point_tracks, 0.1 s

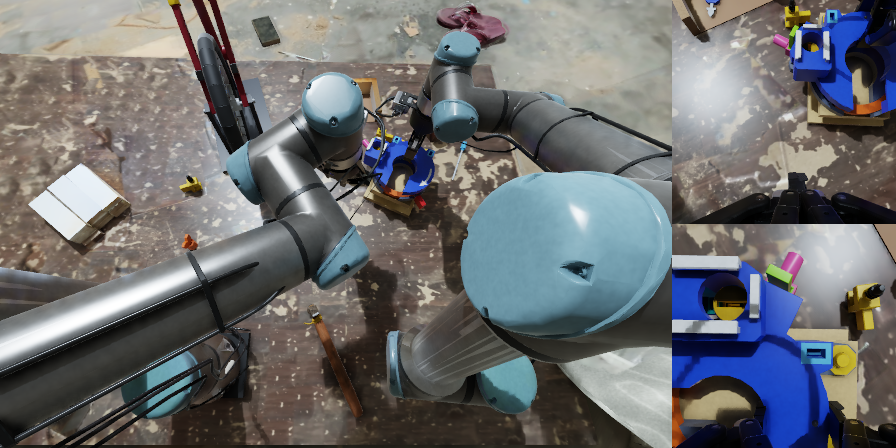R 217 -211 797, -3 36 93, 42 -84 34, 51. L 19 -99 639, 7 16 99, 92 37 -13, 0. Camera 780, 2 -36 -93
0: (424.8, 121.5, 0.685)
1: (407.1, 160.2, 0.785)
2: (415.2, 141.7, 0.809)
10: (341.3, 161.2, 0.521)
11: (348.1, 182.5, 0.638)
12: (340.1, 179.4, 0.640)

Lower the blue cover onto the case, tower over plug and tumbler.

0: (424.4, 122.4, 0.688)
1: (409.1, 155.6, 0.795)
2: (412.7, 147.4, 0.806)
10: (341.2, 161.3, 0.521)
11: (348.1, 182.6, 0.637)
12: (340.0, 179.5, 0.640)
